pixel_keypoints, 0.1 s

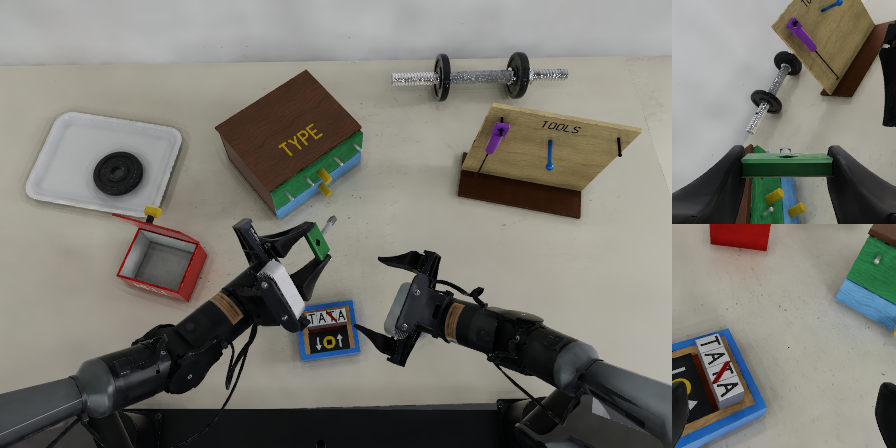R 60 107 755, -73 -15 67, 35 -92 18, 102. L -32 29 670, 67 -55 49, 42 83 36, 46. Camera 865, 1 -38 -92

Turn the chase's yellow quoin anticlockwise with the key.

R607630535531684516540561524 L408616500486557498467507503
